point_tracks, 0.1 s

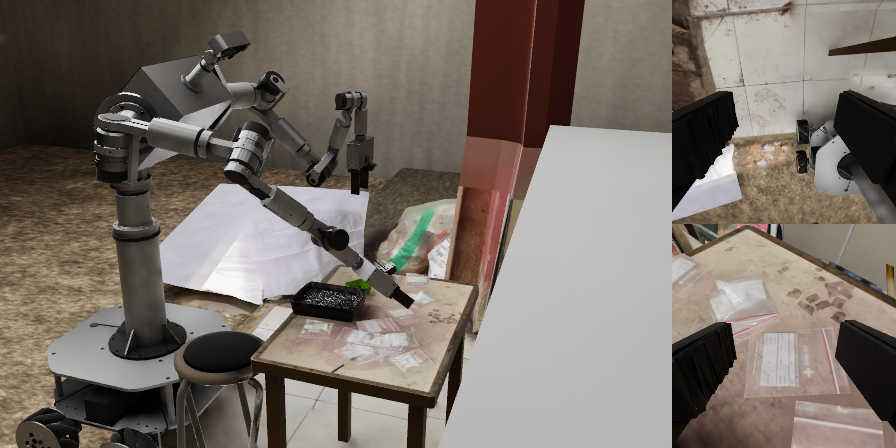R 166 186 1797, 68 53 50, 39 31 -87, 72. L 80 -123 2318, -1 95 32, -38 29 -88, 72. Camera 848, 0 -94 -34
0: (369.6, 272.5, 1.737)
1: (391.7, 288.6, 1.837)
2: (408.4, 302.7, 1.758)
10: (360.4, 152.3, 2.280)
11: (354.9, 190.8, 2.278)
12: (364.4, 184.0, 2.358)

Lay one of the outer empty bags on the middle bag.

0: (369.0, 273.3, 1.742)
1: (394.7, 291.9, 1.825)
2: (404.1, 299.9, 1.780)
10: (360.3, 152.3, 2.279)
11: (354.9, 190.8, 2.278)
12: (364.3, 184.0, 2.358)
